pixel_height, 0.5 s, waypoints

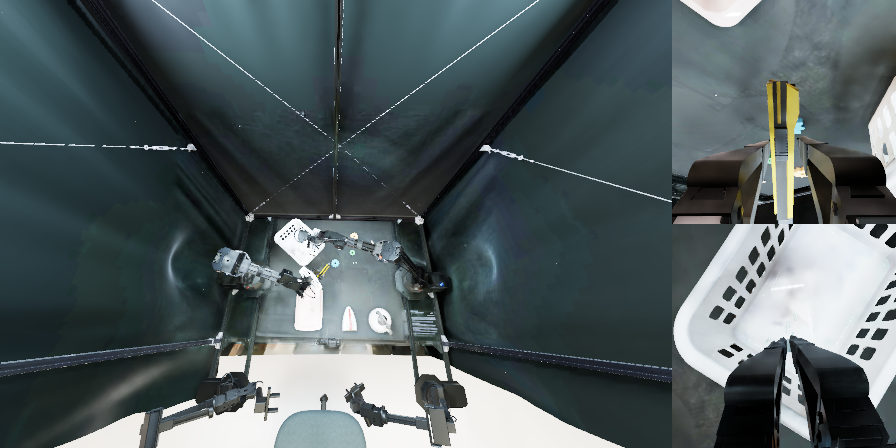R -146 1120 413, -55 83 6, 12 0 99, 1. L -68 1152 260, 41 82 40, -70 0 71, 20. Camera 1259, 1 89 45, 100 -2 0

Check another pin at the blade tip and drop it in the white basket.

R305243122501502501515 L321274107500500500480
